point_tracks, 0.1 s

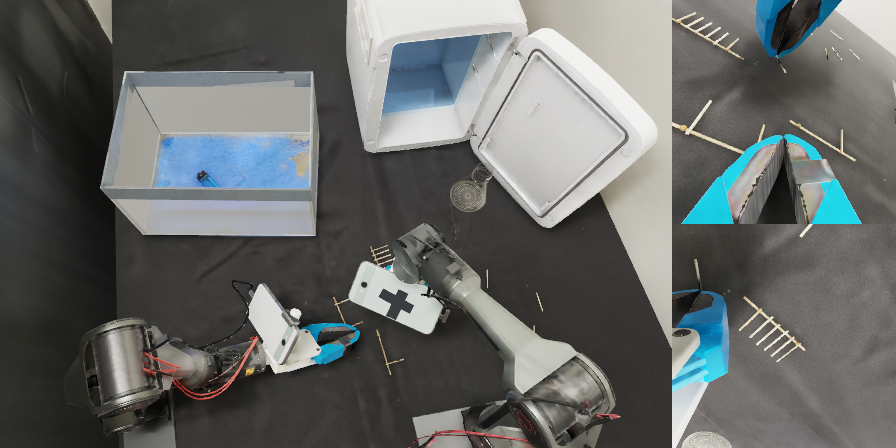R 142 134 959, -1 34 94, -89 -42 15, 1. L 35 222 931, 84 -10 54, 50 53 -69, 0. Camera 968, 1 -36 -93
0: (414.3, 275.0, 0.846)
1: (409.4, 291.1, 0.957)
2: (400.1, 286.6, 0.960)
10: (301.0, 349.6, 0.867)
11: (356.3, 338.6, 0.924)
12: (351.0, 331.7, 0.938)

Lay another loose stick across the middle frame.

0: (398.5, 278.4, 0.833)
1: (392.7, 296.0, 0.943)
2: (384.9, 289.7, 0.947)
